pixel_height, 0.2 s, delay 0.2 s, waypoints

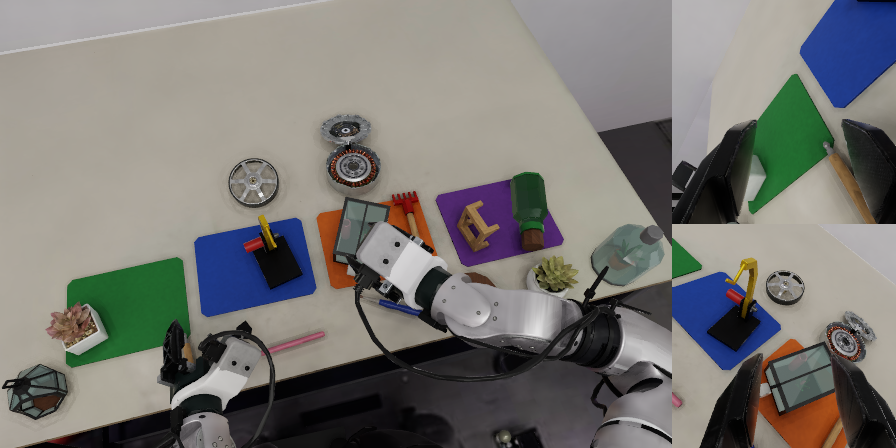R 36 547 273, -65 36 67, 57 -35 74, 46. L -191 636 182, -29 36 89, 62 78 -11, 54. Camera 712, 0 88 48, 100 0 0

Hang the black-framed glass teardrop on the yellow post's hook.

R382256140515484490504 L157355087503494485518
